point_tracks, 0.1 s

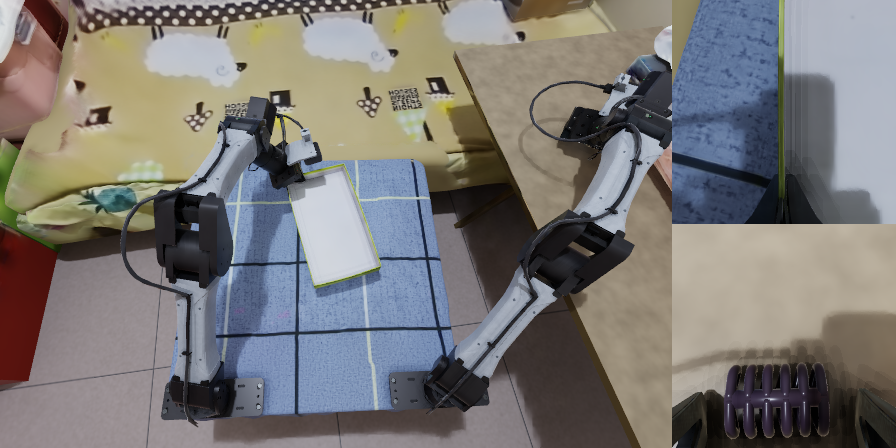R 560 -210 776, 25 -27 93, 93 34 -15, 74. L -89 -117 868, 48 24 84, 30 86 -42, 2. Camera 865, 2 -44 -90
0: (611.5, 131.8, 0.665)
1: (563.9, 124.1, 0.783)
2: (607.4, 136.7, 0.769)
10: (269.7, 158.3, 0.767)
11: (301.7, 181.0, 0.863)
12: (299.4, 173.9, 0.873)

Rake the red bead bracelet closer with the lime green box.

0: (612.9, 130.4, 0.661)
1: (565.3, 122.3, 0.779)
2: (609.0, 135.0, 0.765)
10: (278.4, 168.2, 0.809)
11: (307.0, 190.7, 0.904)
12: (305.3, 184.4, 0.913)
